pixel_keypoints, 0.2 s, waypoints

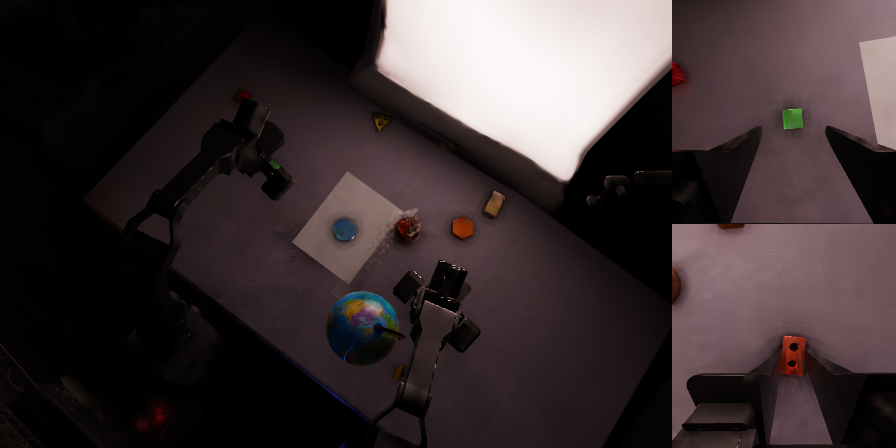R 217 179 1283, 22 5 97, 74 65 -20, 22. L -154 -127 1329, 23 7 97, 68 70 -21, 75. Camera 1297, 0 -29 -96

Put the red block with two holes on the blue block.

R603629491602617490610626493 L411400500446437499416391500
